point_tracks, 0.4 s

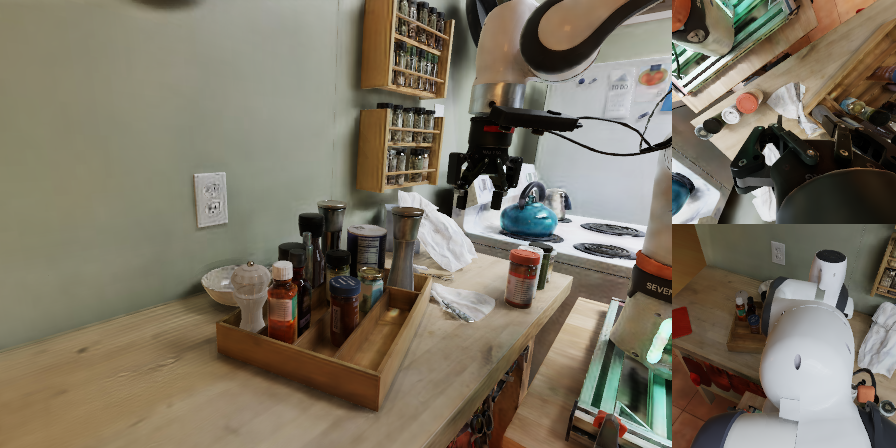R 275 -33 647, -6 97 23, -97 0 -25, 73. Camera 327, 3 -97 -24
0: (489.0, 143.2, 0.619)
1: (499.0, 207.5, 0.658)
2: (457.6, 206.7, 0.635)

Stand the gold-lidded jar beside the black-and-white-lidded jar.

0: (463.1, 146.2, 0.594)
1: (474.0, 211.8, 0.637)
2: (433.7, 213.0, 0.610)
